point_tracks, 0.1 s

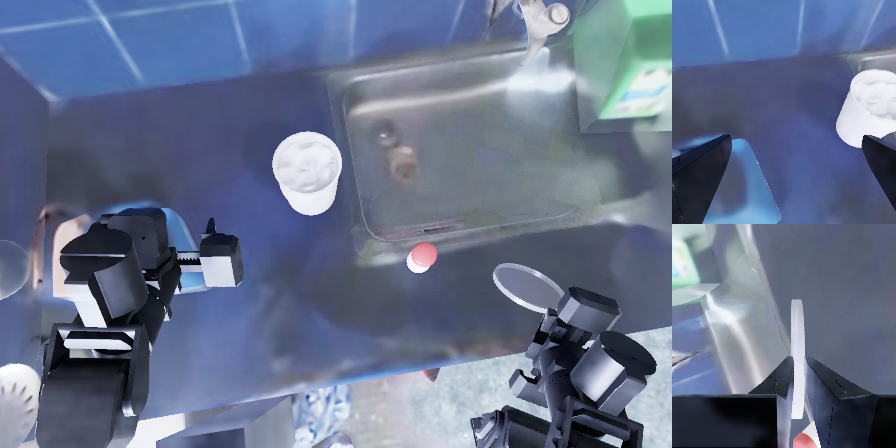R 313 135 666, 24 -45 86, -23 83 50, 6. L -204 3 583, -1 -58 81, 100 -1 1, 86. Camera 812, 0 -29 -96
0: (566.6, 377.6, 0.563)
1: (554.7, 309.9, 0.660)
2: (546.4, 322.9, 0.673)
10: (145.2, 293.0, 0.486)
11: (217.4, 226.2, 0.584)
12: (134.2, 227.1, 0.583)

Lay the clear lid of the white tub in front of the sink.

0: (555.4, 379.7, 0.591)
1: (545.9, 315.3, 0.688)
2: (538.7, 326.5, 0.699)
10: (192.7, 308.9, 0.523)
11: (260.0, 245.1, 0.614)
12: (188.3, 235.6, 0.618)
